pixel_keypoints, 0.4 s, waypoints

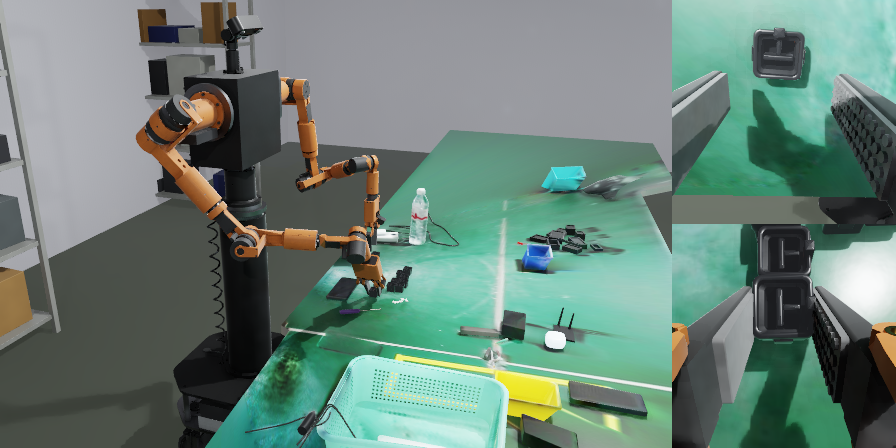R 124 220 1971, 20 59 78, 94 12 -32, 27. L 134 83 2276, 1 94 34, -34 33 -88, 54. Camera 909, 0 -94 -34

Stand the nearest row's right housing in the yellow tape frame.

R530549480531578480541580482 L536488501532539499539526503
